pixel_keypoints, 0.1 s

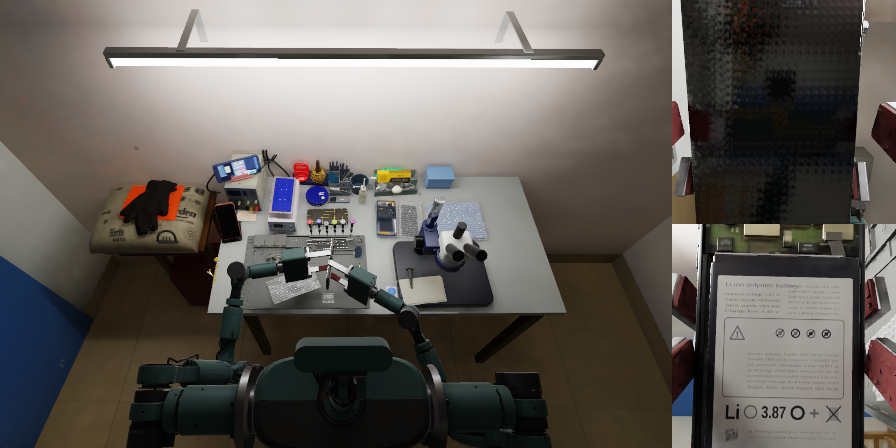R -11 149 1245, -85 -44 28, -1 55 83, 75. L -31 120 1262, 98 -14 12, 2 -56 -83, 86. Camera 1267, 1 -55 -83

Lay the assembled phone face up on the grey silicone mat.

R529597501497563515497575487 L455563501492546514492562488
